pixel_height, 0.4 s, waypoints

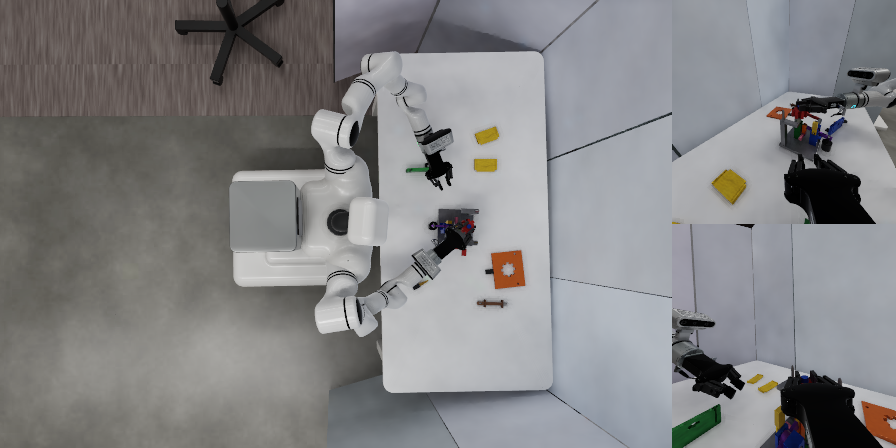R 431 1867 44, 76 -1 65, 65 0 -76, 22. L 363 1905 188, 42 47 -78, -88 0 -47, 19. Camera 2007, 0 100 3, 100 0 0

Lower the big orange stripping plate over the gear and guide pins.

R470228171499501502500 L445185102500500500499
